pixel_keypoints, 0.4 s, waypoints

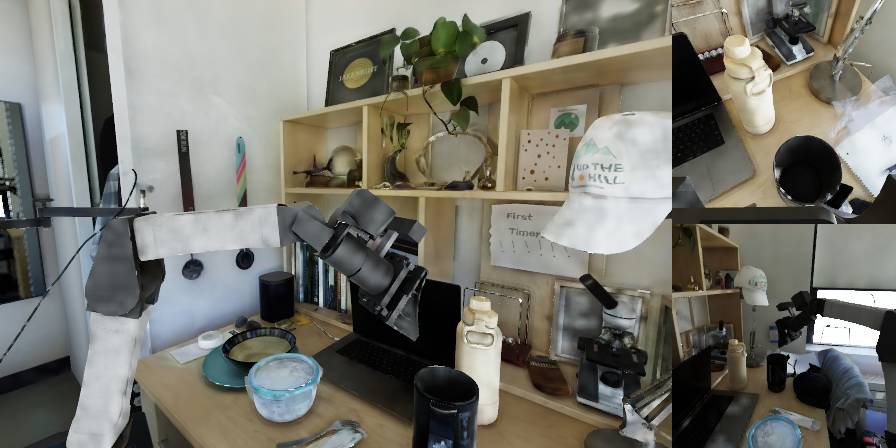R 111 173 540, 74 57 36, 37 12 -92, 50. Camera 517, -1 -99 -13

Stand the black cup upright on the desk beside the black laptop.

R551659589583686582609718584
